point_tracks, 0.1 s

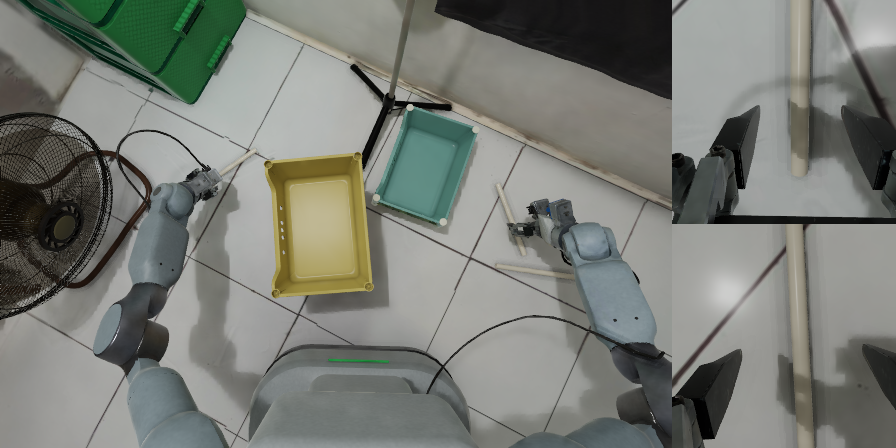R 566 -10 1135, -3 -18 98, 96 -30 -3, 80. L -412 -146 1218, 0 -31 95, 55 80 26, 54. Camera 1231, -5 -11 -99
0: (543.2, 228.0, 1.017)
1: (504.8, 225.4, 1.136)
2: (536.3, 215.8, 1.134)
10: (197.6, 187.6, 1.104)
11: (217.8, 189.0, 1.228)
12: (203.6, 170.4, 1.209)

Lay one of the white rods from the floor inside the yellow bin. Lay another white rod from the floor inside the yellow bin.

0: (542.2, 227.2, 1.026)
1: (504.4, 225.0, 1.145)
2: (535.0, 215.4, 1.143)
10: (197.6, 187.4, 1.104)
11: (217.6, 188.6, 1.228)
12: (203.7, 170.5, 1.209)
